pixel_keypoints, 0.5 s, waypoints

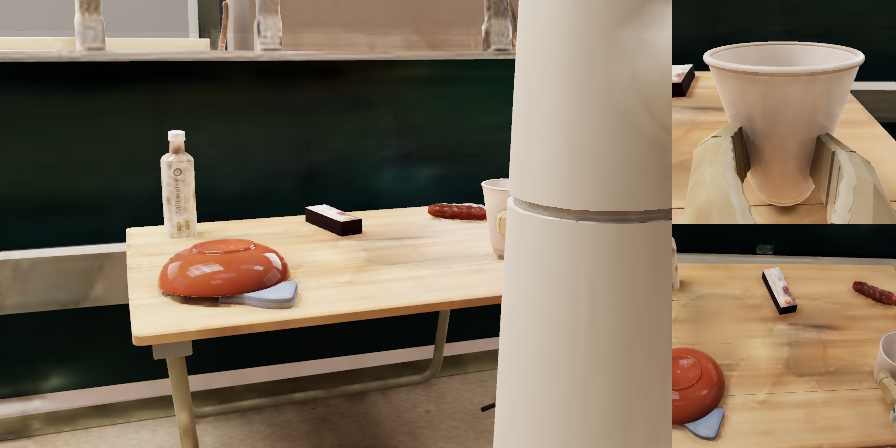R 311 -5 1181, -25 -17 95, 97 -8 24, 78. Camera 345, 0 -97 -24

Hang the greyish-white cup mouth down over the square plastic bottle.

R654427534602422530625393518
